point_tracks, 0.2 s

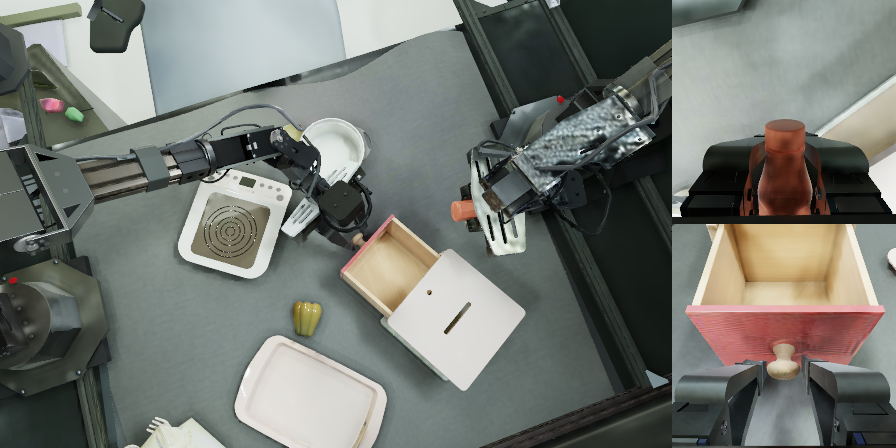R 33 23 708, 59 63 51, -66 74 -14, 25. L 207 -12 673, 1 21 98, 14 97 -21, 8. Camera 756, -1 -21 -98
0: (310.8, 189.1, 0.647)
1: (364.8, 227.7, 0.711)
2: (346.7, 248.1, 0.705)
10: (495.3, 195.9, 0.555)
11: (469.9, 225.4, 0.670)
12: (466.4, 208.0, 0.676)

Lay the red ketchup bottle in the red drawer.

0: (310.8, 189.1, 0.647)
1: (359.8, 233.4, 0.709)
2: (351.8, 242.4, 0.707)
10: (489.2, 193.9, 0.542)
11: (462.5, 222.2, 0.658)
12: (460.9, 209.5, 0.662)
